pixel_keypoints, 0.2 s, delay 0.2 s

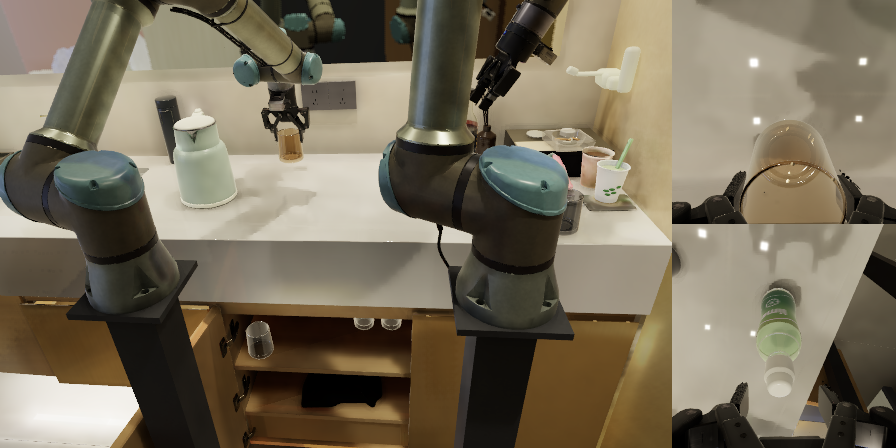R 325 -276 1075, -45 79 42, 6 50 -87, 62. L -143 -262 1455, 8 77 64, -99 -1 14, 72. Camera 592, -6 -86 -50

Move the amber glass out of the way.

R674246500637311503649328497 L428319519426373515442372523
